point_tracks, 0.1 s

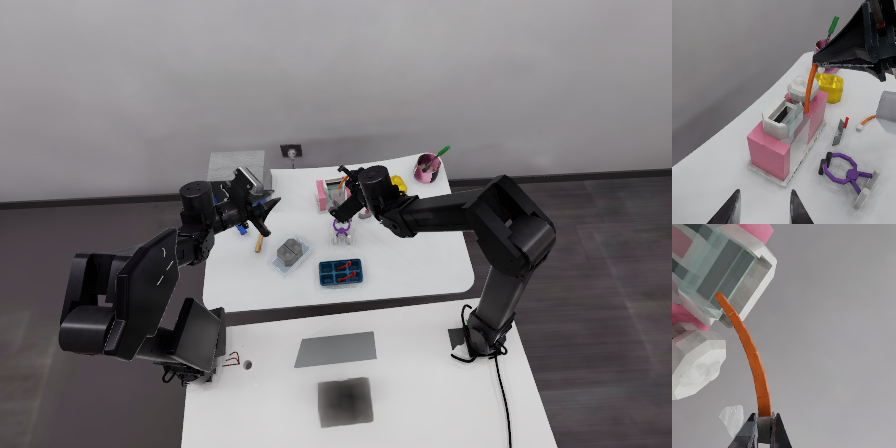R 45 -124 921, -33 -50 80, -65 -50 -58, 8. L -146 -63 852, 72 -38 58, 65 67 -36, 22. Camera 931, -2 -46 -89
0: (373.3, 195.5, 0.825)
1: (357.1, 177.6, 0.929)
2: (350.3, 171.3, 0.913)
10: (227.1, 216.1, 0.783)
11: (278.5, 202.8, 0.845)
12: (267.8, 191.0, 0.860)

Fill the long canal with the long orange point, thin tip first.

0: (363.7, 192.2, 0.826)
1: (346.9, 167.5, 0.918)
2: (340.7, 165.0, 0.906)
10: (227.1, 216.1, 0.783)
11: (278.7, 203.0, 0.845)
12: (267.8, 191.0, 0.860)
